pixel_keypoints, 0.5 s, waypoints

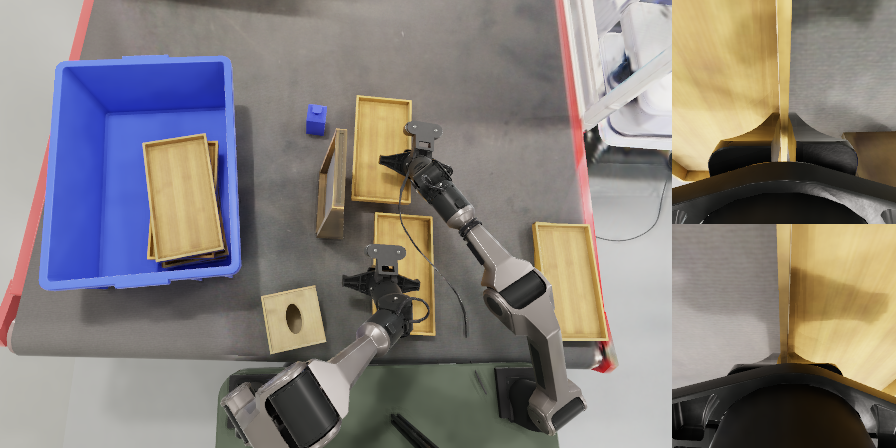R 181 -163 984, -3 -31 95, -100 -8 -5, 5. L 90 107 921, -7 -25 97, -99 -7 -9, 5. Camera 952, 8 -25 -96

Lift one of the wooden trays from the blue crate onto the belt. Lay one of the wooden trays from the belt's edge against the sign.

R577425546571411541564411541 L548603520535572518543572517
